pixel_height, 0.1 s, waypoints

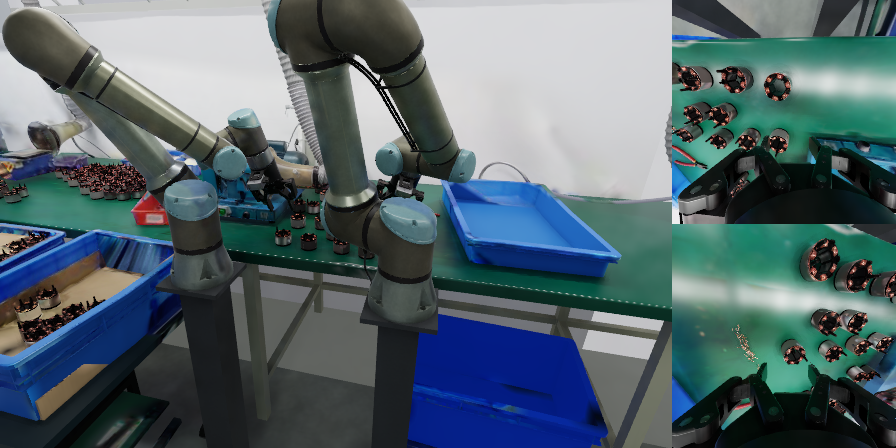R 173 436 1117, -18 89 42, -96 -26 13, 68. L -169 434 1138, 25 92 29, -96 19 23, 67. Camera 519, 0 40 92, 100 0 0

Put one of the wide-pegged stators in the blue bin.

R388211080484497492499 L282207085500500500499
